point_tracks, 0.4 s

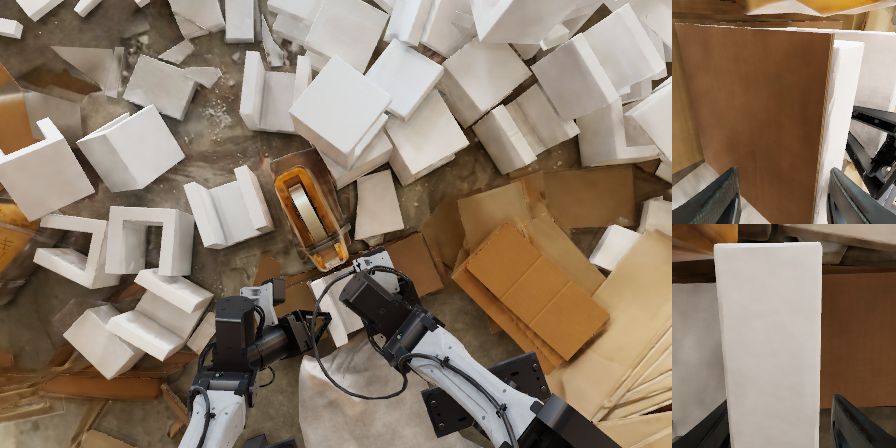R 82 129 876, -9 -14 99, 92 -39 3, 49. L -35 172 847, 69 -23 69, 61 -34 -72, 46. Camera 970, 0 -8 -100
0: (394.3, 315.4, 0.757)
1: (363.3, 301.4, 0.875)
2: (398.0, 286.6, 0.877)
10: (262.3, 348.6, 0.764)
11: (327.1, 317.4, 0.823)
12: (305.7, 324.5, 0.870)

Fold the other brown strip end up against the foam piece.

0: (396.5, 316.3, 0.743)
1: (364.5, 302.7, 0.860)
2: (400.0, 287.3, 0.862)
10: (261.7, 349.3, 0.769)
11: (325.0, 318.3, 0.831)
12: (303.1, 325.5, 0.877)
